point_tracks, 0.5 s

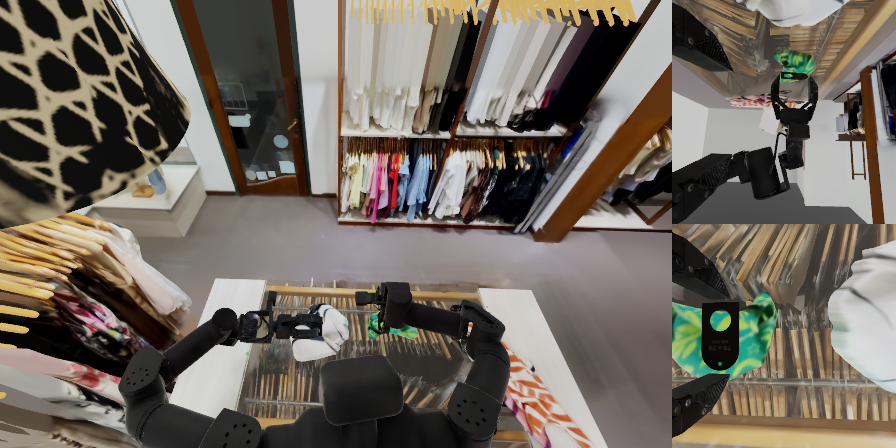R 197 405 1175, 1 68 73, 5 -73 68, 89. L -46 362 987, 98 8 20, 20 -68 -71, 97. Camera 1190, -1 -68 -73
0: (386.8, 307.7, 1.087)
1: (384.0, 334.0, 1.138)
2: (382.4, 308.6, 1.212)
10: (288.5, 326.8, 0.963)
11: (325.9, 319.9, 0.945)
12: (320.3, 333.9, 1.028)

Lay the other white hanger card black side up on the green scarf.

0: (388.4, 303.9, 1.067)
1: (385.6, 332.6, 1.113)
2: (383.5, 303.8, 1.197)
10: (288.5, 326.8, 0.963)
11: (325.9, 319.9, 0.946)
12: (320.4, 333.9, 1.028)
